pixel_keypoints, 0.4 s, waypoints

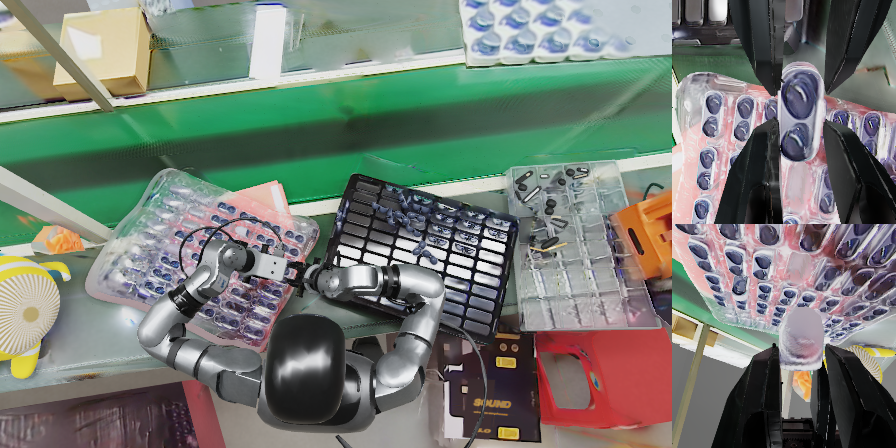R -108 112 977, -68 -6 73, -22 97 -12, 24. L -138 104 979, 50 25 83, -24 96 -14, 24. Camera 1139, 0 -30 -95

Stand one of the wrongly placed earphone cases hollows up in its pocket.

R489587493458556494452594492 L402553497436578498440558496
